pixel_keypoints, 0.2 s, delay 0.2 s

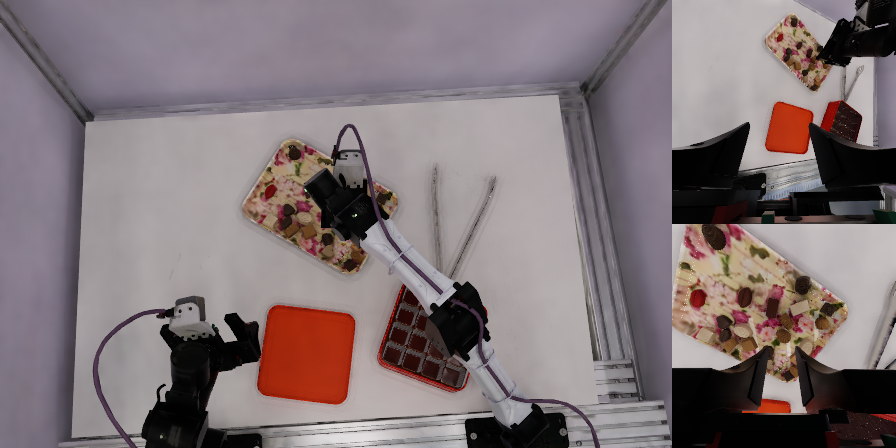R 16 -24 1444, -2 -27 96, 100 -1 1, 43. L -192 189 1227, 14 -62 78, 93 -19 -31, 96. Camera 1455, 0 -29 -96

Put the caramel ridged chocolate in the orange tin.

R509508506491486506524486506 L375736500
